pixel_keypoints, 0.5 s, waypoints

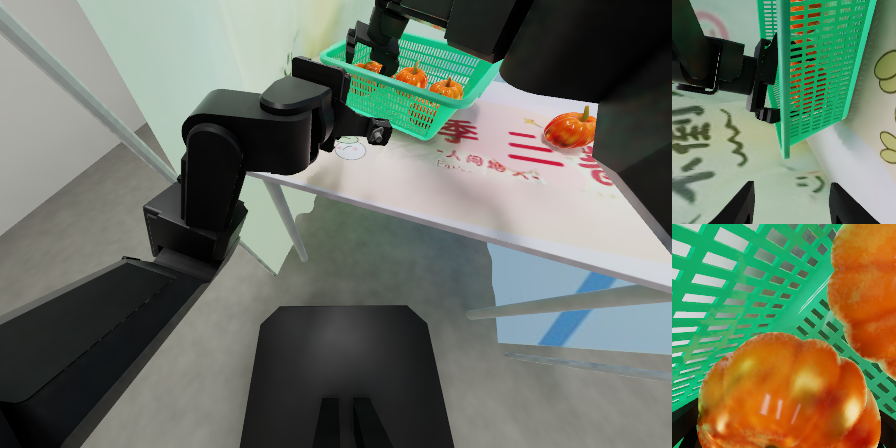R 67 -376 489, -29 34 90, 96 15 25, 79. L 2 -214 309, 34 -70 62, -15 62 77, 39. Base. Camera 288, 0 -50 -87

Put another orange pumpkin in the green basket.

R547206524504281515543303522 L469345500499337506504270493 B500500500
